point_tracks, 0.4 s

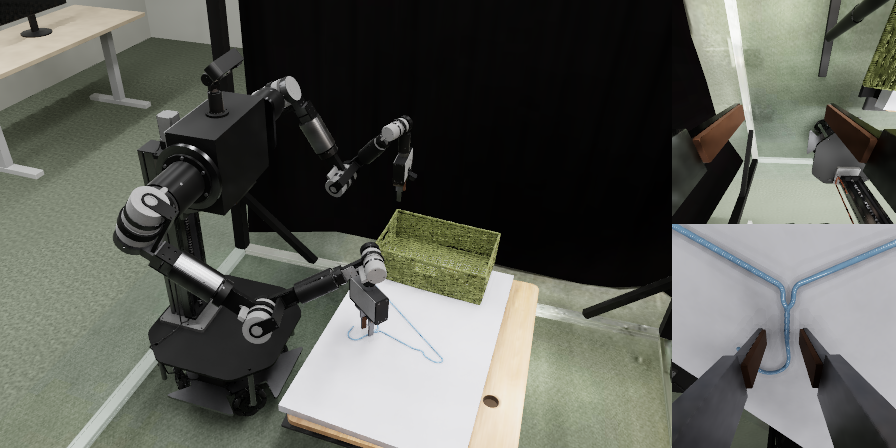R 95 318 1802, 0 83 56, 52 48 -71, 30. L 253 -120 2289, 2 82 57, -32 55 -77, 74. Base. Camera 1326, 0 -83 -56
0: (368.4, 298.7, 1.734)
1: (362.8, 323.6, 1.819)
2: (371.9, 333.5, 1.784)
10: (402.9, 165.6, 2.220)
11: (398.5, 199.1, 2.252)
12: (404.2, 186.8, 2.325)
base: (0.000, 0.000, 0.000)

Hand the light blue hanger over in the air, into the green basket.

0: (368.6, 300.2, 1.735)
1: (363.2, 325.6, 1.818)
2: (371.3, 334.4, 1.787)
10: (402.9, 165.6, 2.220)
11: (398.5, 199.1, 2.253)
12: (404.2, 186.7, 2.325)
